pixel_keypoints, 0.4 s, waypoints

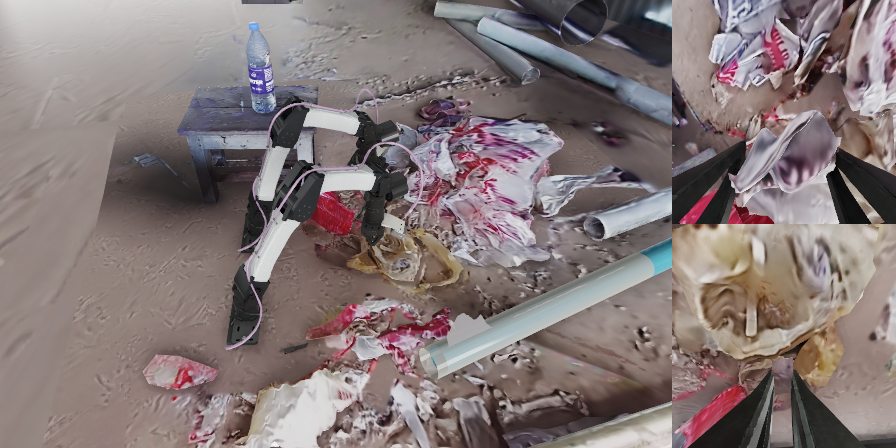R 115 50 1422, 2 74 67, -21 66 -72, 15. L 115 -173 1617, 9 48 87, 85 42 -32, 74. Camera 1075, -1 -74 -67

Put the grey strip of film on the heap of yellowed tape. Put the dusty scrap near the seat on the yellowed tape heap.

R543498514541537509540544517 L532395500541432502523421498
